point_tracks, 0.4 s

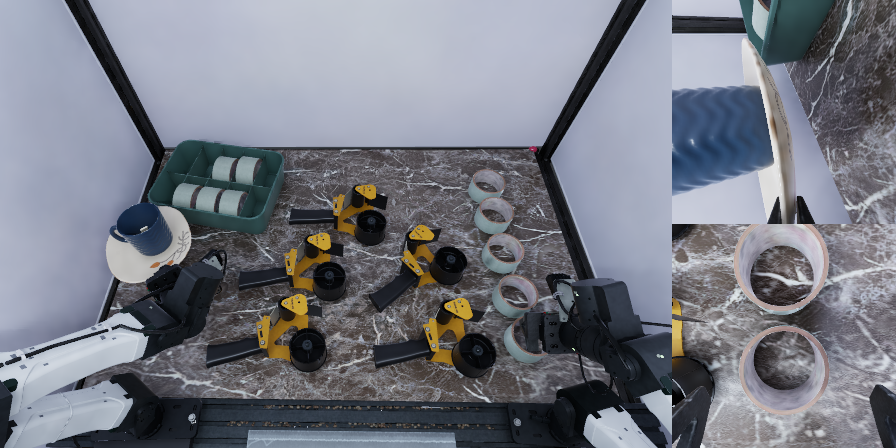R 407 191 763, 1 5 100, 100 -3 -1, 94. L -357 98 834, -54 -41 74, 24 77 60, 8. Camera 860, -2 -57 -82
0: (587.2, 338.5, 0.643)
1: (518.5, 324.9, 0.763)
2: (578.0, 322.9, 0.763)
10: (179.6, 302.6, 0.746)
11: (168.6, 275.5, 0.842)
12: (162.0, 266.1, 0.826)

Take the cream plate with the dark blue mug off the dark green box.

0: (587.2, 338.5, 0.643)
1: (518.4, 325.0, 0.763)
2: (578.4, 323.0, 0.762)
10: (180.4, 313.1, 0.770)
11: (160.1, 282.1, 0.851)
12: (155.6, 276.3, 0.837)
